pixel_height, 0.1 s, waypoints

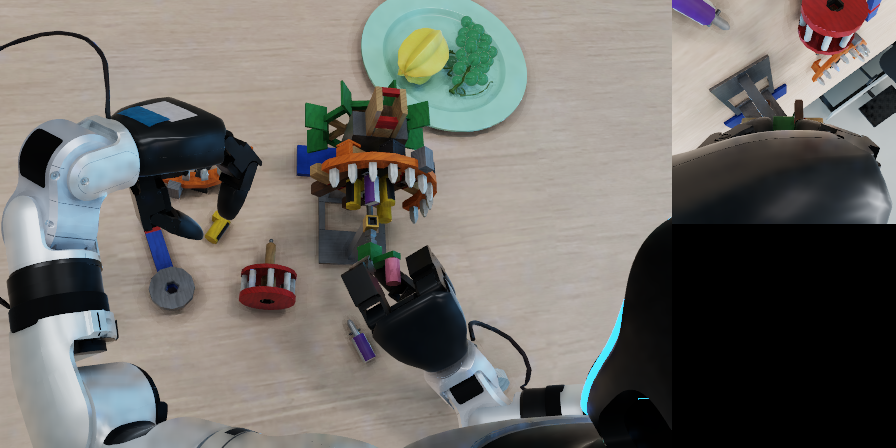R 160 630 253, -36 50 78, -82 -57 -1, 18, tips -33 73 132, -33 96 125, -59 42 53. L -11 545 251, 40 78 -48, 77 0 64, 21, tips 24 69 118, 25 98 120, 54 44 49. Camera 728, 17 89 42, 98 -19 0

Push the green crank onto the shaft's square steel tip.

R373259096500501499482t500499500i500500500 L210220183500500499506t500501500i500499500
